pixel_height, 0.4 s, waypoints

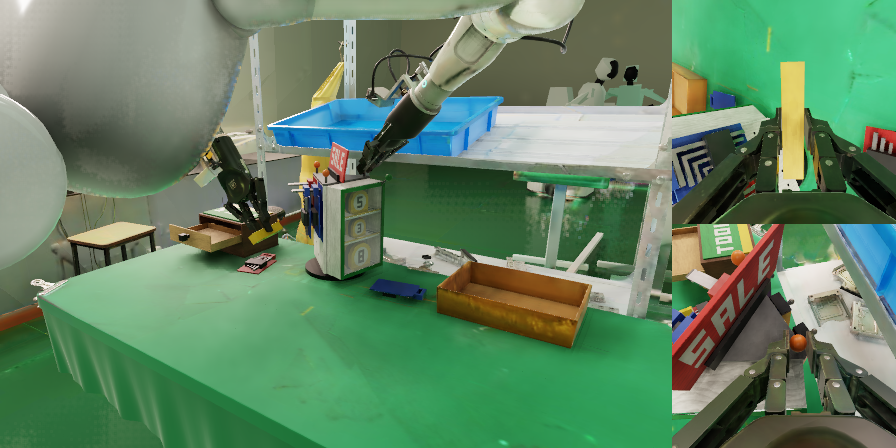R 67 174 1054, -44 65 61, 78 -6 63, 16. L -161 301 976, 50 75 -44, -74 63 24, 20. Camera 422, 0 28 96, 100 0 0

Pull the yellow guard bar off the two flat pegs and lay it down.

R366167250501501500499 L261243095512513532489
